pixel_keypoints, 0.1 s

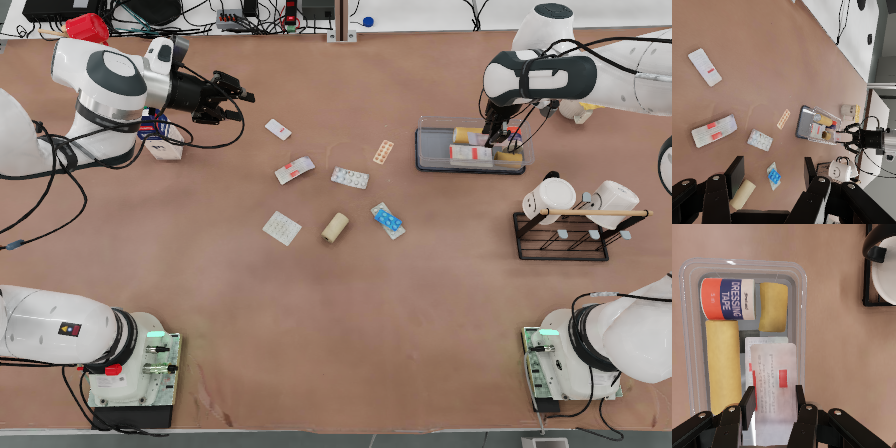R 402 -229 1060, -1 49 87, -2 87 -49, 42. L -207 -263 906, 75 3 66, 60 -45 -66, 62. Camera 1038, -2 -36 -93

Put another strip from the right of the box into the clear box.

R658330544643373531644383550 L357307500416311503402342498
